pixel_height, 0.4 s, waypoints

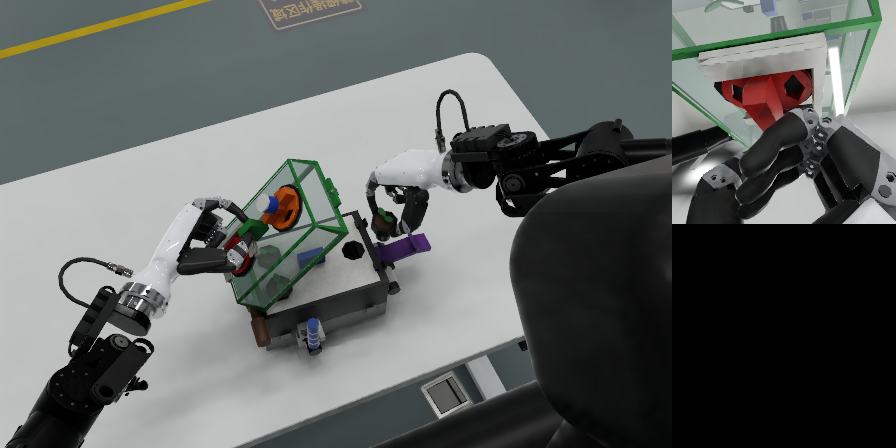R 71 810 550, -55 74 -39, -57 1 82, 36, tips -68 110 187, -75 170 205, -73 119 151, -92 124 140, -112 129 130. L -113 730 488, 96 -4 28, -28 -15 95, 12, tips 49 119 184, 52 169 194, 53 126 143, 74 131 135, 94 134 126. Camera 968, 0 83 56, 100 0 0

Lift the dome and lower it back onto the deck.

R366232150500500500464t500500500i500500500 L249228238500500500488t500500500i500500500
